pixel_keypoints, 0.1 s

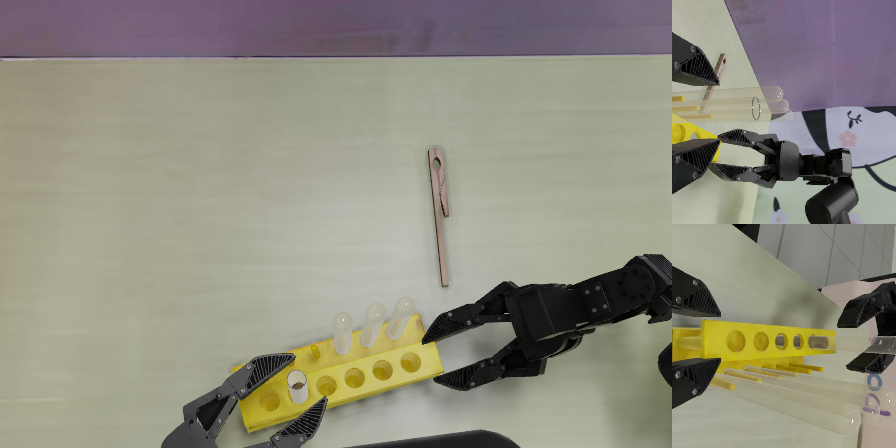R 115 144 980, -75 38 54, -28 -92 26, 39. L -33 163 902, 79 -56 27, 61 77 -20, 51. Camera 1073, 0 -27 -96

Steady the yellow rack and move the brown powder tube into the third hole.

R695640500609726501595658499 L372844502485771500450701499
